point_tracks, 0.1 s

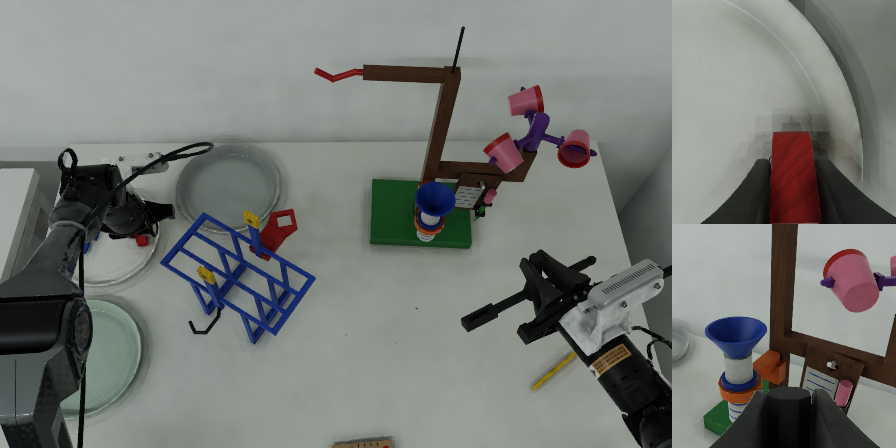R 253 54 760, -44 -72 53, 89 -40 19, 16. L -329 8 1003, -4 27 96, 99 -13 8, 16. Camera 912, 0 -50 -87
0: (600.0, 345.8, 0.696)
1: (524.3, 272.9, 0.756)
2: (547.8, 261.1, 0.763)
10: (117.2, 207.8, 0.888)
11: (149.9, 227.5, 1.005)
12: (128.3, 230.3, 1.002)

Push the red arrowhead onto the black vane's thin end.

0: (600.1, 345.8, 0.696)
1: (529.1, 270.5, 0.758)
2: (542.8, 263.6, 0.762)
10: (105.3, 197.5, 0.847)
11: (137.3, 217.2, 0.965)
12: (124.8, 219.2, 0.963)
